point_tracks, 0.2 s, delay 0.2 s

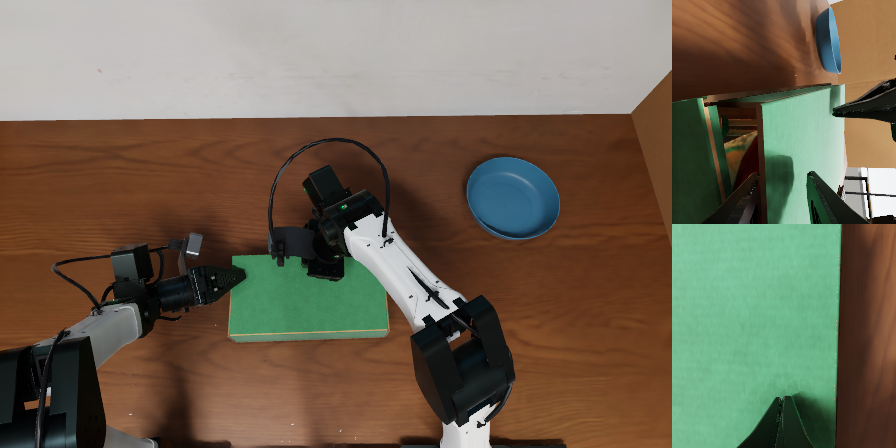R -52 76 834, -42 39 82, -3 -91 42, 0. L -186 102 836, 88 -19 44, 39 -24 -89, 22. Camera 896, 1 -41 -91
0: (334.4, 241.5, 0.735)
1: (308.3, 269.4, 0.830)
2: (308.3, 259.4, 0.838)
10: (172.2, 294.3, 0.783)
11: (240.3, 276.4, 0.818)
12: (235.9, 279.3, 0.855)

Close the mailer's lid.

0: (334.1, 240.7, 0.733)
1: (306.8, 268.8, 0.826)
2: (306.7, 258.8, 0.834)
10: (160.7, 297.8, 0.775)
11: (229.6, 278.9, 0.811)
12: (225.8, 282.5, 0.847)
